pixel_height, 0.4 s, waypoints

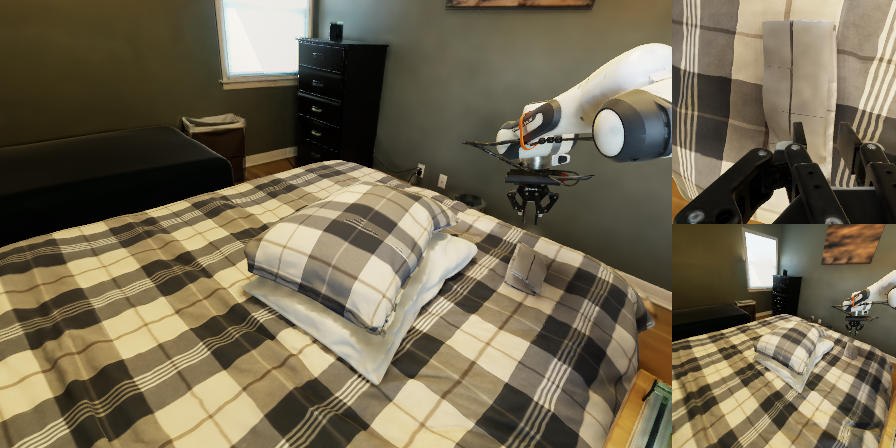R 628 489 907, 19 97 -15, -79 24 57, 30. Camera 712, 3 51 86, 100 -6 0

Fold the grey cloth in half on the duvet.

R529216237504497502499
